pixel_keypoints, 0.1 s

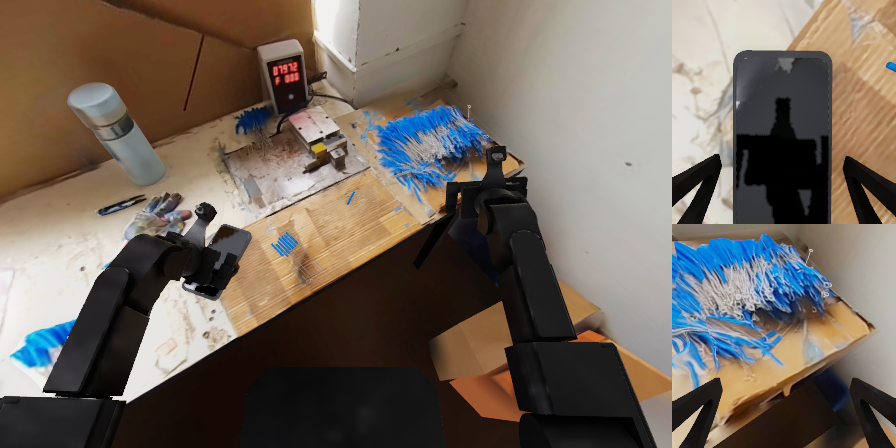R 299 -83 640, 10 -47 88, 99 -6 -14, 99. L -254 77 622, 14 15 98, 93 31 -18, 99. Base. Camera 600, 0 -50 -87

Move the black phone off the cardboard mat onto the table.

L341553505405570503353541504 B500500500
